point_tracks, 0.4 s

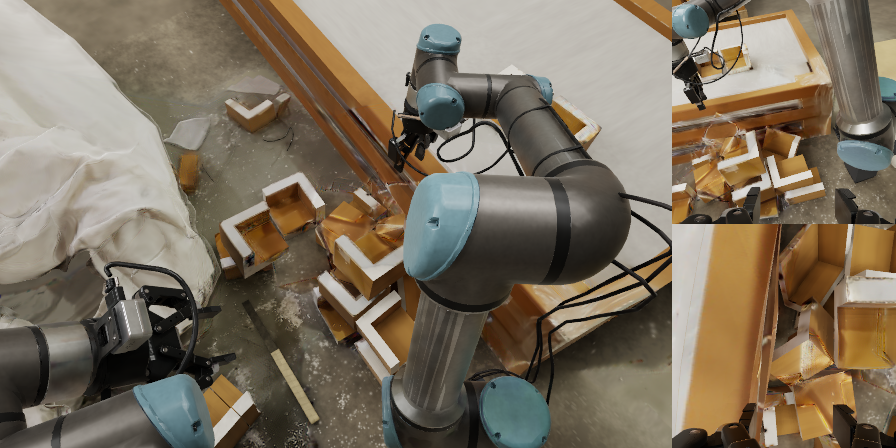R 165 -142 1136, -7 60 80, -78 47 -42, 60. L -149 142 640, 64 4 77, 38 85 -36, 59. Camera 1257, 0 -51 -86
0: (419.6, 120.9, 1.040)
1: (421.6, 154.1, 1.153)
2: (396.1, 168.9, 1.119)
10: (128.7, 349.3, 0.548)
11: (228.2, 365.3, 0.625)
12: (210.0, 307.1, 0.654)

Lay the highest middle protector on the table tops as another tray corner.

0: (370.5, 181.5, 1.007)
1: (377.9, 211.3, 1.117)
2: (350.4, 227.8, 1.083)
10: (128.7, 349.4, 0.548)
11: (228.3, 365.5, 0.625)
12: (209.9, 306.9, 0.654)
